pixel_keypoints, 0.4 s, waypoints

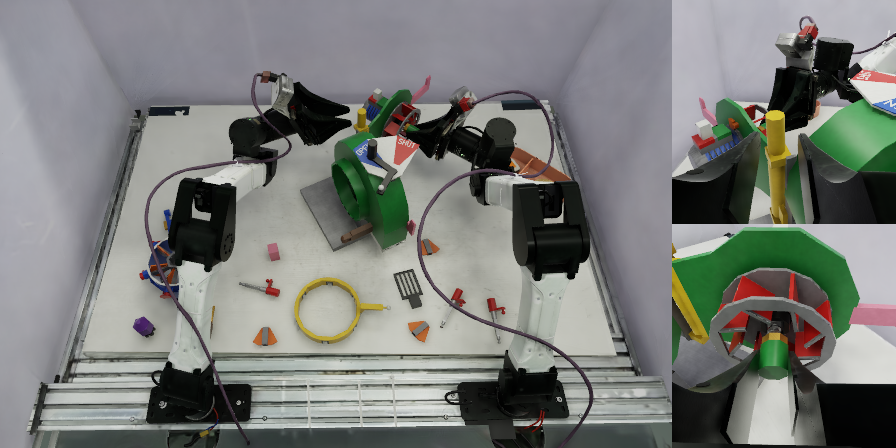R 177 -209 1050, -81 -52 28, 59 -68 44, 22. L 14 -221 950, 93 -27 -25, 11 86 -50, 31. Camera 971, -2 -51 -86

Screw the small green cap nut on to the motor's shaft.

R625399500577364504581357495 L453365500508353498505321502
